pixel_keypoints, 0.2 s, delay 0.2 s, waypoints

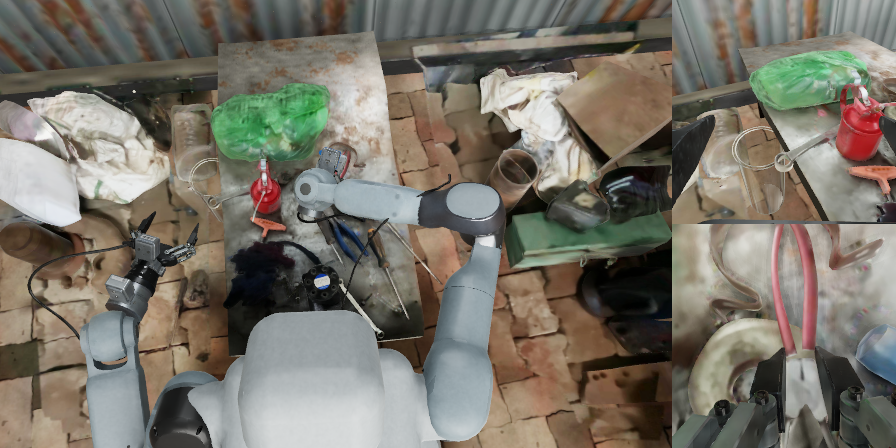R 3 -119 1383, 16 -14 98, 95 30 -11, 20. L -359 -14 1118, 25 -78 58, 96 26 -7, 101. Camera 1276, 0 -34 -94

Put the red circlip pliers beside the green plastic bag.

R493418471497413472504417474
